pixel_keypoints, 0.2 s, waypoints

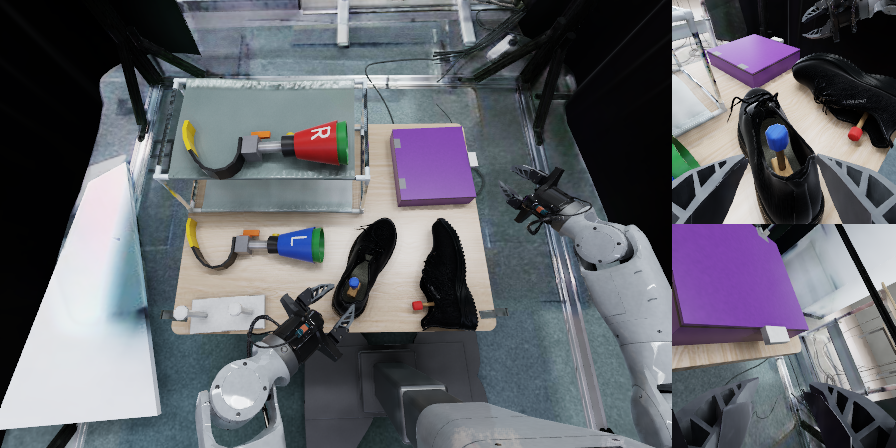R 440 -118 781, -42 -63 66, 32 -78 -54, 40. L 8 153 626, 61 -39 69, 69 68 -23, 50. Camera 792, 0 -32 -95

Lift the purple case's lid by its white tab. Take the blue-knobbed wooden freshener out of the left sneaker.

R708466513662439509673413510 L463668500515629501493595499
